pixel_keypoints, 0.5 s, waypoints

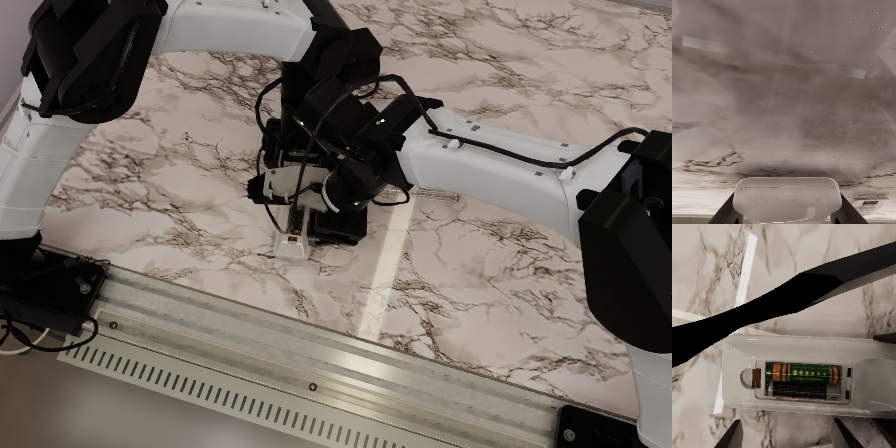R -25 -1 725, -40 39 83, 4 -89 45, 54. L -50 -56 771, -6 76 65, 100 8 0, 51. Camera 701, 2 -40 -92

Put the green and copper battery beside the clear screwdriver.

R507423484462520483466442483 L468337508483448507449444507
